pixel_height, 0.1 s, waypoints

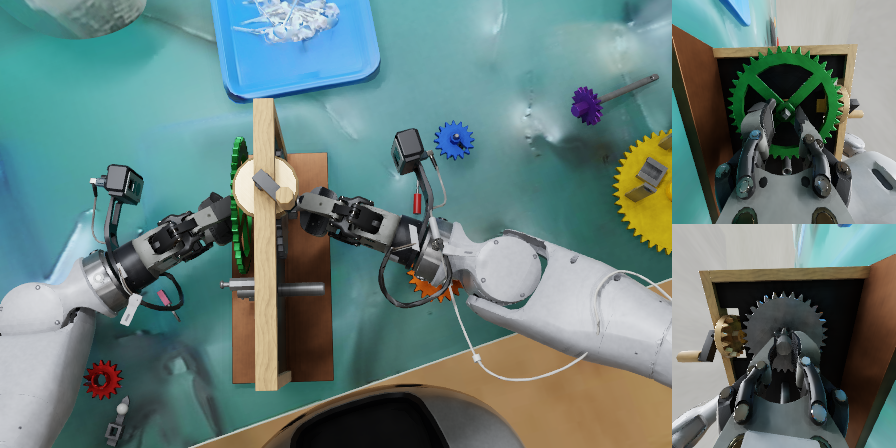R -35 821 174, -93 1 36, 1 100 0, 20. L -132 821 167, 85 0 53, 0 -100 0, 24. Camera 946, 0 98 18, 100 0 0

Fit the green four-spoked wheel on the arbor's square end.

R307204125498501500496 L232210124500499501476
